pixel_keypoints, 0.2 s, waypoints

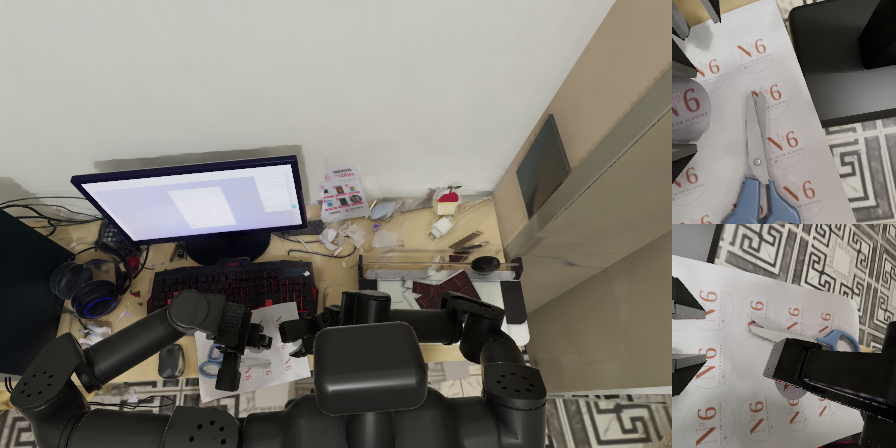R -112 326 1077, -59 51 62, -30 -86 42, 27. L -207 310 1051, 11 44 89, -99 -5 15, 50. Camera 1166, -2 -44 -90

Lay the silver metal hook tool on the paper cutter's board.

R484665483468705491460675492 L406663500410675499432679501
